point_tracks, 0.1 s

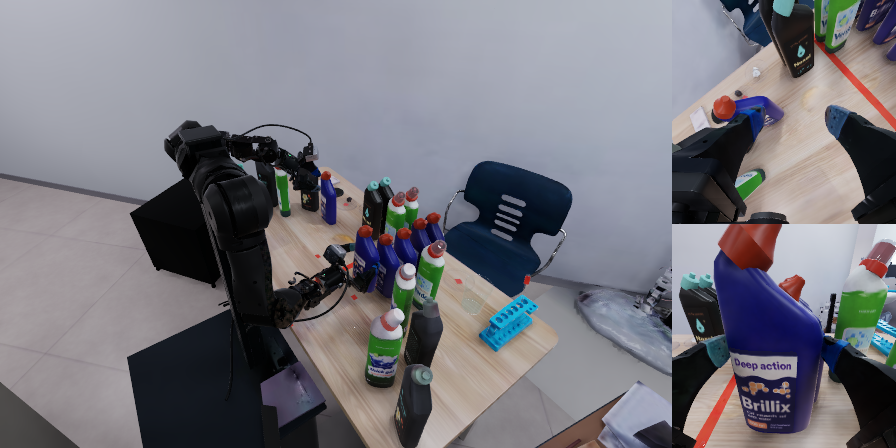R 87 87 926, 81 -47 34, 57 50 -65, 87. L -57 -138 1084, 74 42 53, 1 78 -63, 61. Camera 784, 0 -80 -60
0: (332.1, 277.7, 0.885)
1: (355.4, 244.7, 0.960)
2: (379.5, 266.3, 0.891)
10: (289.0, 163.2, 1.021)
11: (318.3, 190.8, 1.059)
12: (318.9, 173.6, 1.110)

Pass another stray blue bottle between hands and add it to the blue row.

0: (334.6, 285.7, 0.879)
1: (364.2, 257.2, 0.939)
2: (378.4, 271.6, 0.893)
10: (289.0, 163.1, 1.021)
11: (318.3, 191.0, 1.059)
12: (318.9, 173.4, 1.110)
